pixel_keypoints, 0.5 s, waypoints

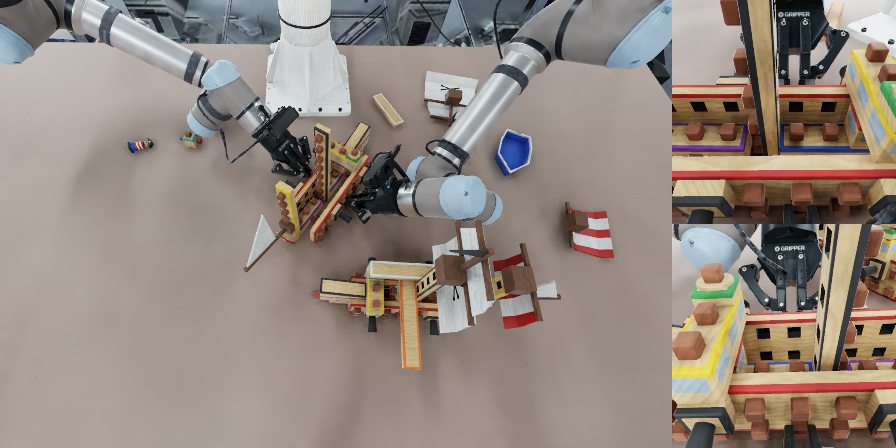R -69 -127 807, 63 65 42, -54 76 -37, 13. L 43 -61 781, -62 -5 78, 53 -76 38, 13. Camera 704, 5 -42 -91

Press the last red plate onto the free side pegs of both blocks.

R442377500477424497472432503 L552463499519460497514468503
